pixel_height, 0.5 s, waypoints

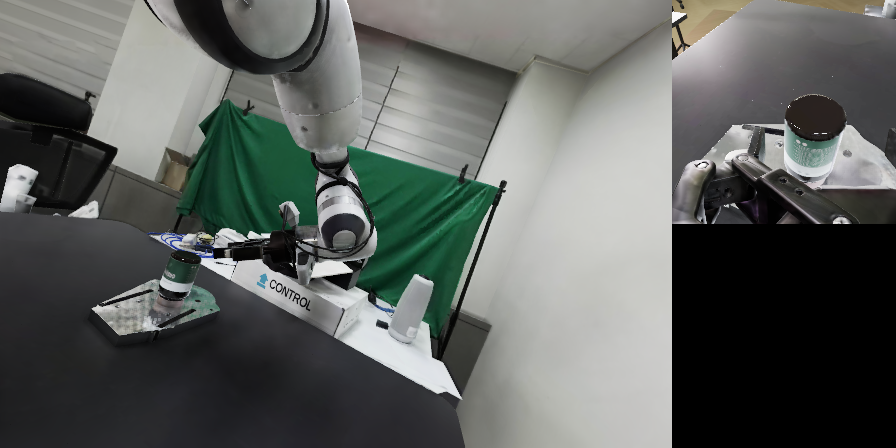R -208 174 606, -91 42 -7, -8 0 100, 84. Camera 349, 2 4 100, 93 -37 0

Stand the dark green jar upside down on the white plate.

R221251174500499500500
